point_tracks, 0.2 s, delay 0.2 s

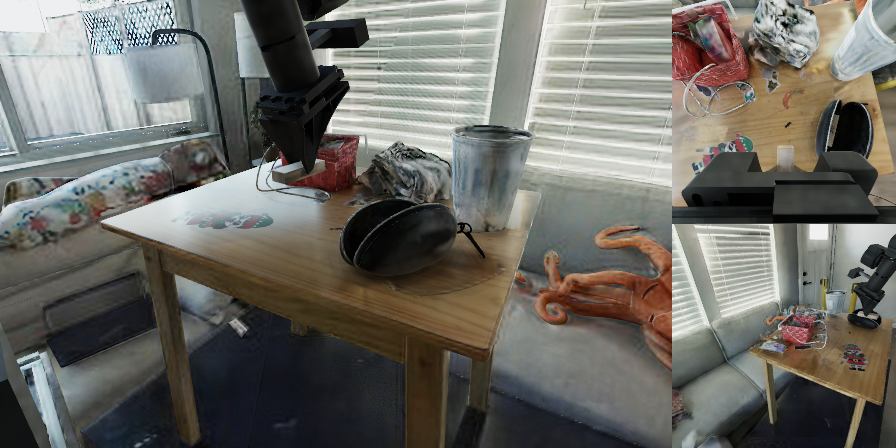R -48 -80 508, 27 70 66, 77 25 -58, 21. Camera 244, -1 -92 -40
0: (263.2, 74.9, 0.429)
1: (288.4, 160.1, 0.520)
2: (311.0, 165.0, 0.496)

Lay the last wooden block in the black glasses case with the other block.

0: (313.0, 80.7, 0.406)
1: (340.6, 172.3, 0.486)
2: (351.7, 175.6, 0.472)
